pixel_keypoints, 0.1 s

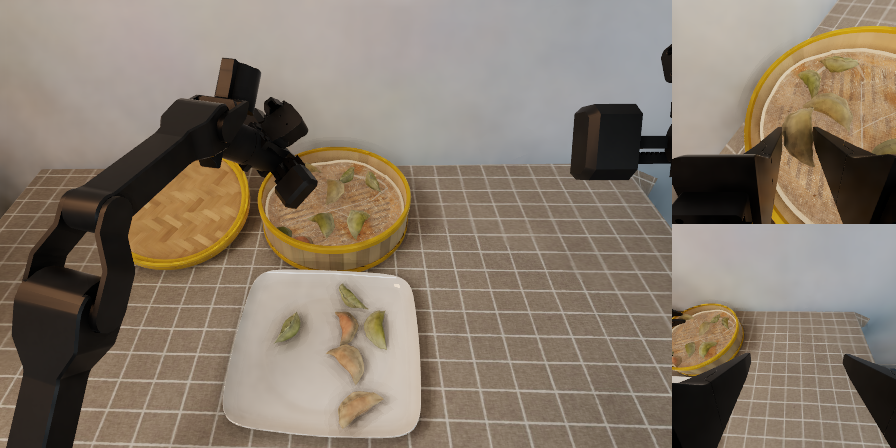R 298 -77 413, 1 -14 99, 100 0 -1, 86. L -67 -101 725, 50 11 86, 55 72 -42, 25. Camera 545, -3 -69 -72

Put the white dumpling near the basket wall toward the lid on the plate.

L415385490466422494456402489
